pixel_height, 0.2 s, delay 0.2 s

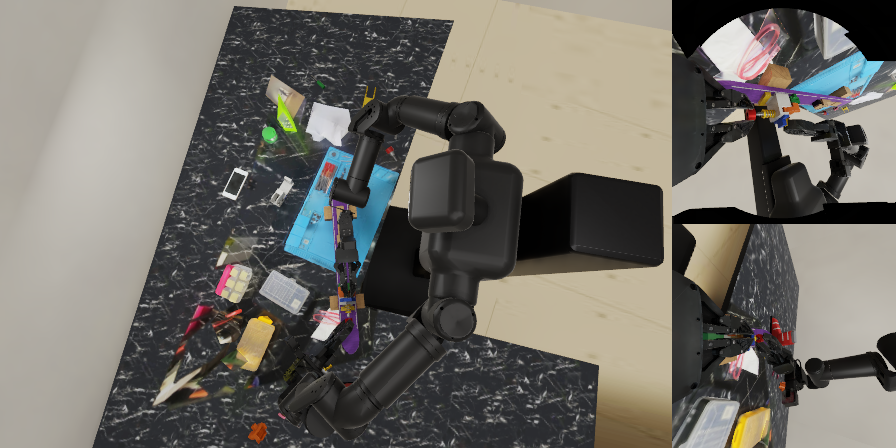R 38 1133 -17, 6 26 -96, -100 0 -7, 8. L 41 1165 -120, 65 28 70, 39 -92 1, 24. Camera 1259, 0 98 19, 100 0 0

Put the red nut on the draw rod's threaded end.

R347293127500500500492 L348322094500500500493
